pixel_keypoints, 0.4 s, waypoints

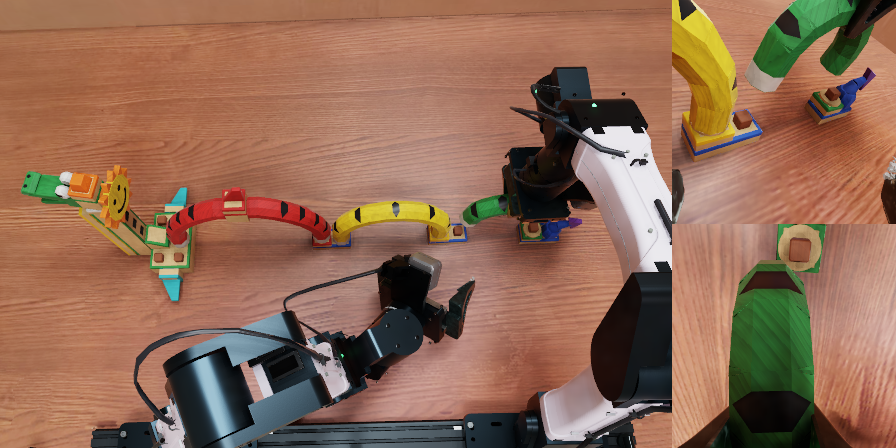R 260 -29 835, -10 31 95, 9 95 -30, 28. L 159 76 848, 64 -57 51, 76 37 -54, 91. Camera 908, -1 -34 -94

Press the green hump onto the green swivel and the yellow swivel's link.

R715433513681474505683493514 L555655504635600506569552506
